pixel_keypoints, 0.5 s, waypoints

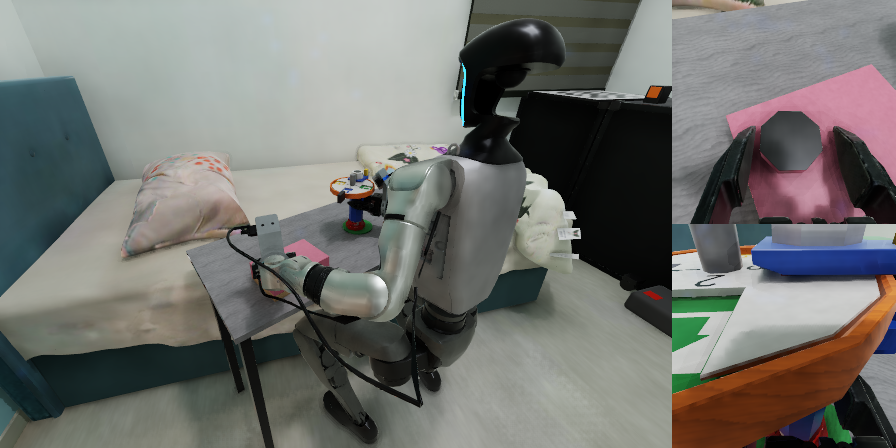R 55 -72 902, -89 -18 42, 45 -44 78, 40. L -147 86 689, -24 -1 97, 96 -16 24, 62. Camera 563, 0 -87 -49

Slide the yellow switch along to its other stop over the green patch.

R555474500517467517519464483 L439545488457530490420540493
